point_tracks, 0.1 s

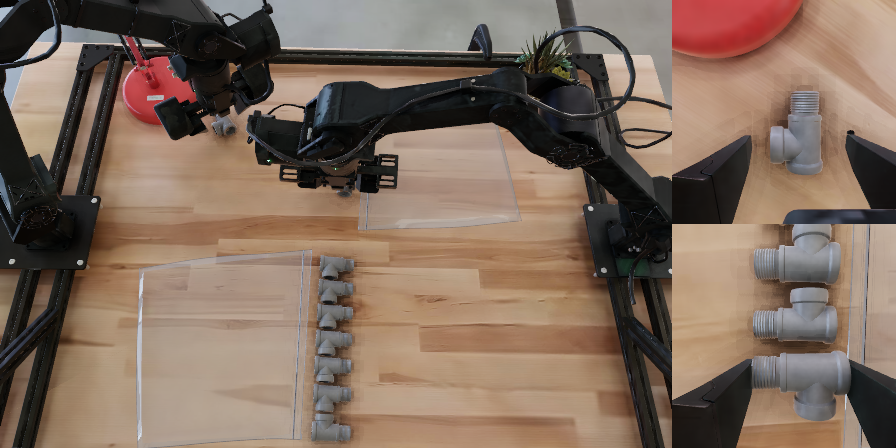R 5 -70 807, 1 15 99, 100 7 -3, 53. L -202 -184 856, -13 22 97, 84 -49 23, 59. Camera 749, 1 -39 -92
0: (338.6, 161.3, 0.688)
1: (317.2, 179.9, 0.807)
2: (361.5, 182.8, 0.806)
10: (213.0, 84.4, 0.740)
11: (240.5, 108.6, 0.865)
12: (200.1, 128.6, 0.847)

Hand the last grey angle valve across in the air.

0: (338.1, 166.6, 0.700)
1: (329.3, 184.3, 0.820)
2: (348.4, 185.7, 0.819)
10: (213.9, 88.6, 0.753)
11: (240.1, 112.4, 0.878)
12: (202.1, 131.0, 0.861)
